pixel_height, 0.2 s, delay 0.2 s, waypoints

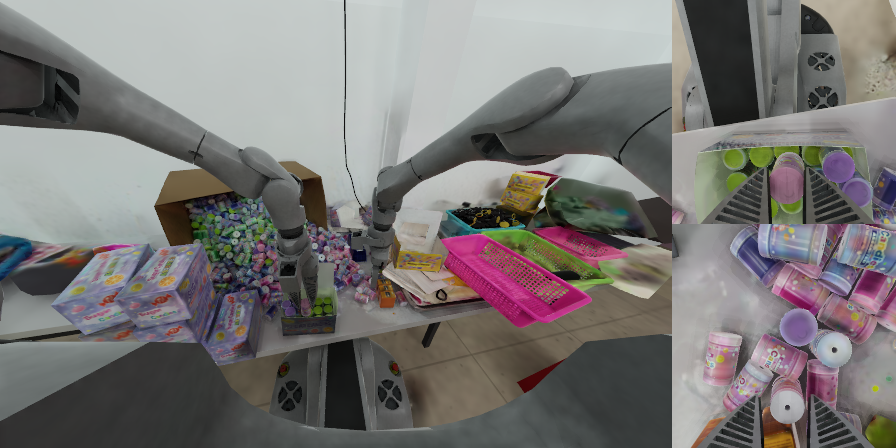R 147 550 517, 0 100 0, 21 1 98, 38. L -86 472 357, 6 100 -1, -100 6 -3, 28. Base. Camera 603, 0 50 86, 100 0 0

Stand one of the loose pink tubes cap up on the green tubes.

R373281045501500500499 L306304124501500501496 B500500500
